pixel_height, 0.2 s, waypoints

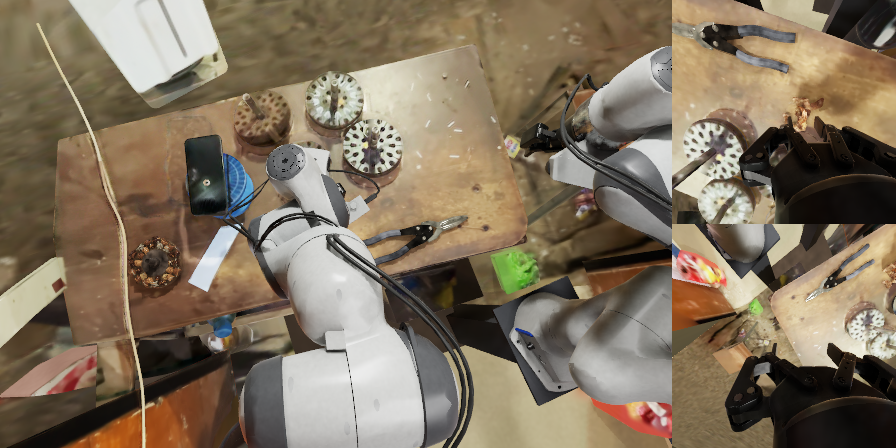R 399 843 263, 0 100 0, -97 0 26, 87. L -30 1076 197, 16 98 -8, -83 9 -56, 43. Camera 1133, 0 99 16, 100 0 0

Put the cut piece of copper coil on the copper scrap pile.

R550159290500500500499 L324213114498498501519
